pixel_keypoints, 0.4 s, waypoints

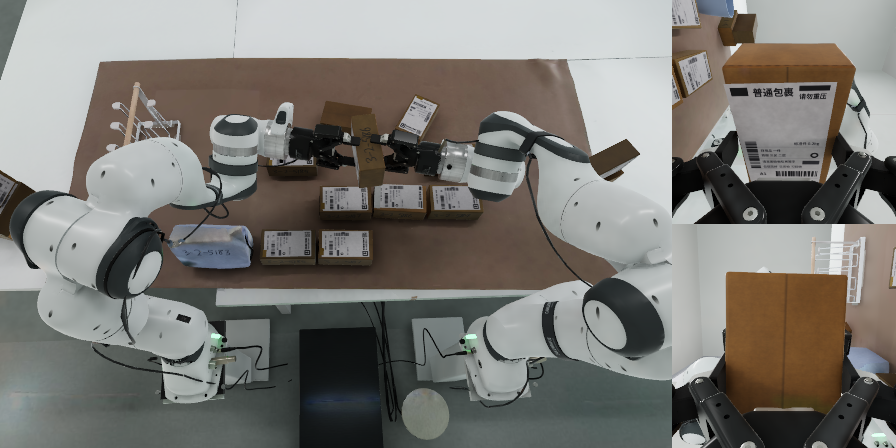R 78 -178 994, -98 -18 7, 0 35 94, 85. L 55 -167 994, 98 17 -6, 0 -37 -93, 88. Camera 1135, -1 -37 -93

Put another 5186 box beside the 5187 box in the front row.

R583400501534376521531398482 L479382505529373498527412504
